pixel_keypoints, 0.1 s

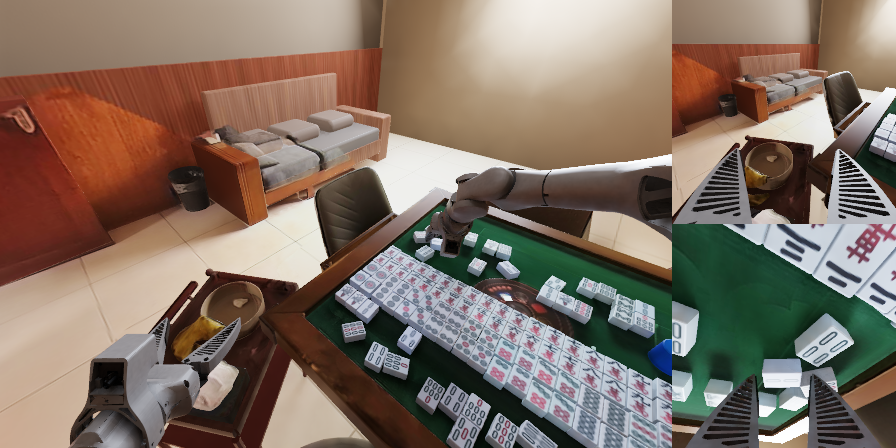R 343 55 897, 15 33 93, -96 -17 22, 67. L -245 185 496, -3 -25 97, 100 1 3, 118. Base. Camera 583, 0 -81 -59

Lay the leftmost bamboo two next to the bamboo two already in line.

R611510504618531502587523505 L329728500 B500500500
